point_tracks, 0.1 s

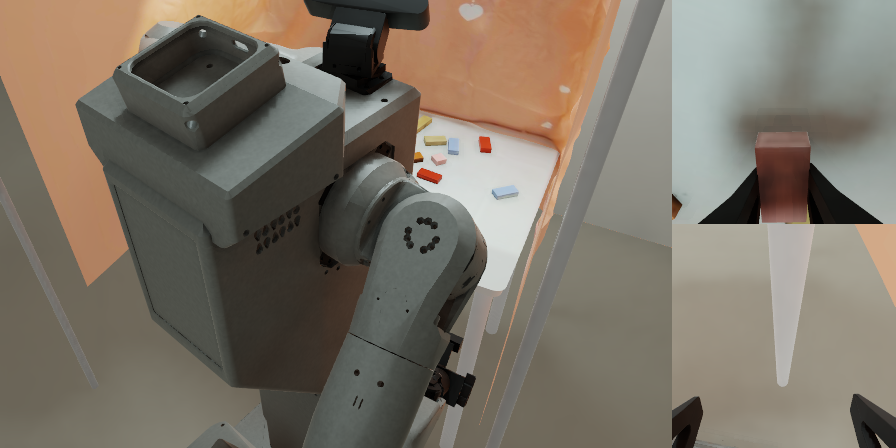R 241 322 1295, 40 0 92, 86 34 -38, 89. L 67 -167 1485, 0 75 66, -99 -9 9, 27. Base. Head 22 52. Camera 912, 0 -74 -67
0: (432.4, 385.4, 1.185)
1: (423.4, 361.1, 1.315)
2: (470.1, 382.9, 1.274)
10: (364.4, 115.6, 1.405)
11: (353.4, 156.6, 1.487)
12: (372.0, 158.0, 1.482)
base: (0.000, 0.000, 0.000)
head: (0.384, 0.905)

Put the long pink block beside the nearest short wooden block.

10: (362.4, 112.4, 1.402)
11: (352.6, 153.2, 1.485)
12: (369.1, 155.7, 1.477)
